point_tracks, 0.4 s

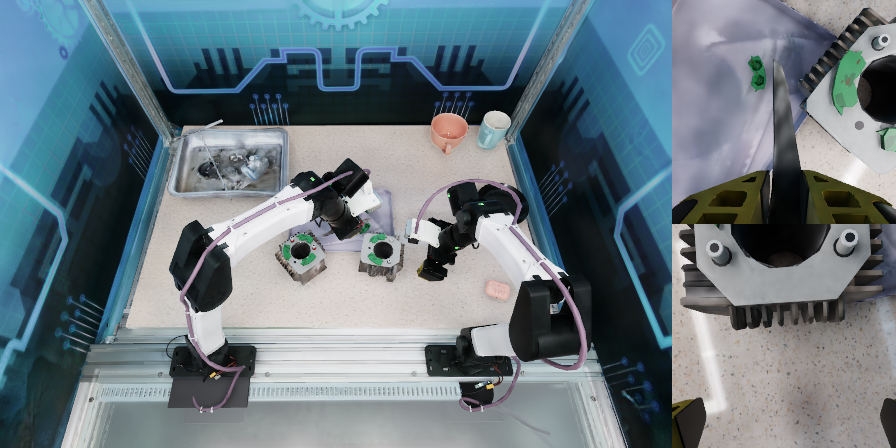R 220 76 942, -41 38 83, 22 -84 50, 92. L 36 4 929, 32 26 91, 51 76 -40, 17. Camera 960, -1 -50 -86
0: (456.2, 237.5, 0.843)
1: (421.6, 274.7, 0.914)
2: (426.4, 235.4, 0.970)
10: (334.9, 211.2, 0.820)
11: (354.7, 231.2, 0.921)
12: (346.7, 219.8, 0.936)

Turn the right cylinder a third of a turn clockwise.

0: (450.5, 238.6, 0.850)
1: (414.5, 275.7, 0.916)
2: (417.4, 235.7, 0.973)
10: (334.8, 211.3, 0.819)
11: (352.7, 228.6, 0.925)
12: (348.5, 222.5, 0.933)
